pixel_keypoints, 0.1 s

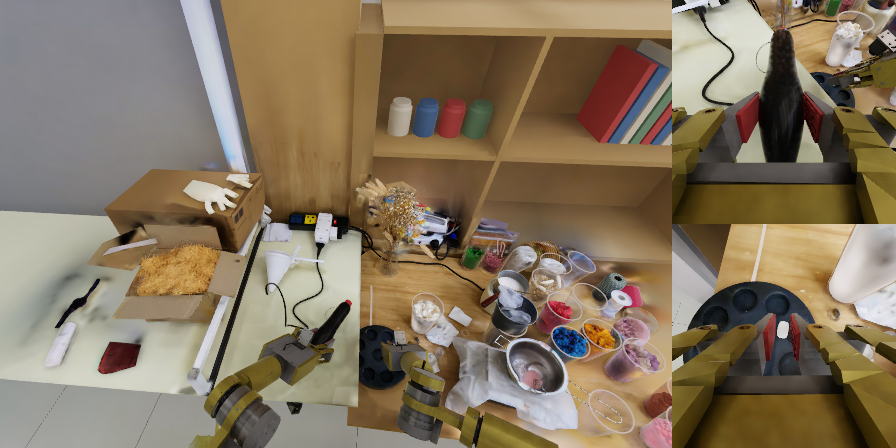R 167 354 933, -1 19 98, 100 -4 1, 16. L -36 294 823, 41 6 91, 84 38 -40, 44. Base. Camera 963, 0 -71 -71

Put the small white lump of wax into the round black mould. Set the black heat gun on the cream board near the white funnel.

R563694498550683498559681499 L467688507498674511480659505 B500500500
